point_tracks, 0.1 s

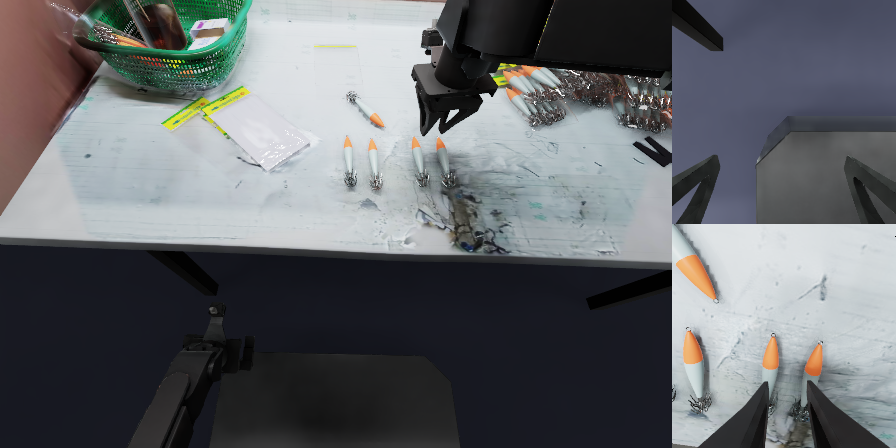R 158 -157 484, -4 49 87, 98 -14 13, 29. L -248 279 692, -1 15 99, 100 3 0, 99. Base. Camera 400, 2 -48 -88
0: (464.5, 54.1, 0.379)
1: (419.3, 128.6, 0.481)
2: (447.7, 125.6, 0.487)
10: (207.2, 360.4, 0.573)
11: (254.7, 345.5, 0.692)
12: (203.1, 343.9, 0.691)
base: (0.000, 0.000, 0.000)

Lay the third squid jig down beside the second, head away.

0: (426.6, 41.2, 0.395)
1: (391.8, 119.1, 0.492)
2: (417.5, 111.7, 0.504)
10: (207.1, 360.4, 0.573)
11: (254.6, 345.4, 0.692)
12: (203.0, 343.9, 0.691)
